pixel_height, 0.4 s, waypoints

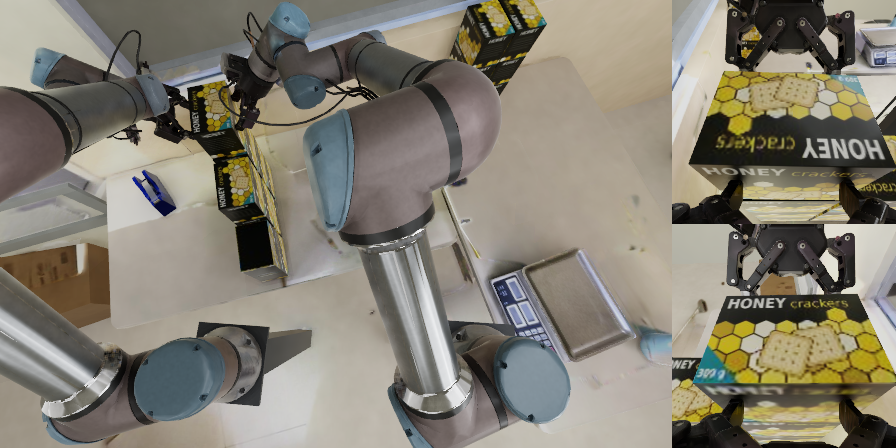R -298 725 530, -62 77 -14, -21 1 98, 88. L -402 725 508, 60 79 12, 20 0 -98, 88. Camera 1175, -4 96 29, 100 4 0

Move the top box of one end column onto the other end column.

R234116448501499501500 L200123446500501499500
